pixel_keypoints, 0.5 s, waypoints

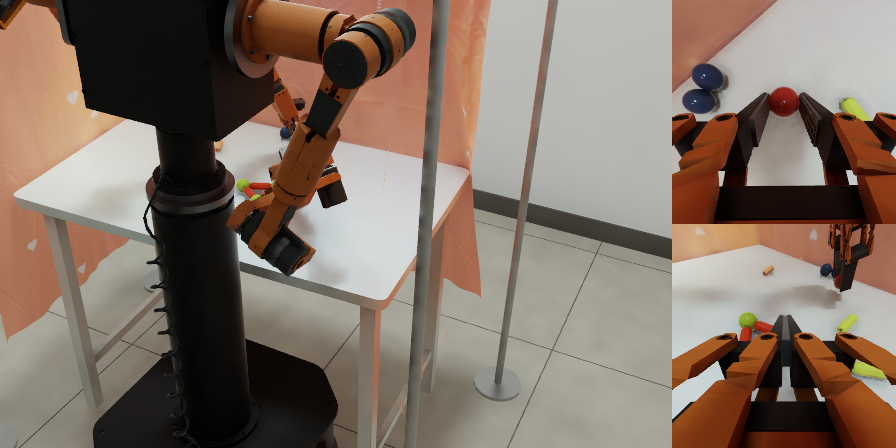R -142 -121 1982, -35 1 94, 91 -23 34, 0. L -90 -209 2160, 32 67 67, 44 52 -73, 34. Camera 1056, 0 -84 -55

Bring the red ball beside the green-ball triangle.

R455419500 L427335493446401485446389485
